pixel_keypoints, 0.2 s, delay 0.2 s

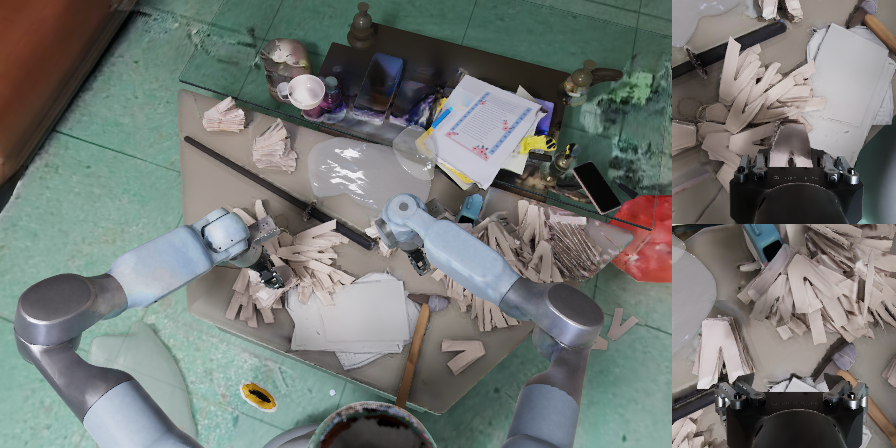R 186 87 1378, 15 34 93, 54 76 -37, 91. L -141 131 1346, 27 38 88, 45 76 -46, 52. Camera 1409, 0 -42 -91

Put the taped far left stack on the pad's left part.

R556503522546497521575549523 L446584492468622494459591490
